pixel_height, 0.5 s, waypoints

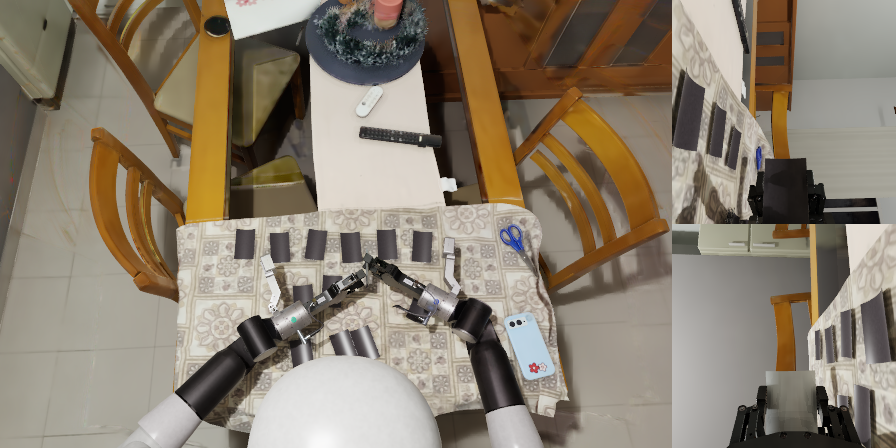R 77 1131 373, -85 4 53, 5 100 0, 47. L 48 1127 332, 85 2 52, 2 -100 1, 63. Camera 1243, 0 92 38, 100 0 0

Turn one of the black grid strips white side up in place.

R373266102507494462496 L343296113493502527501
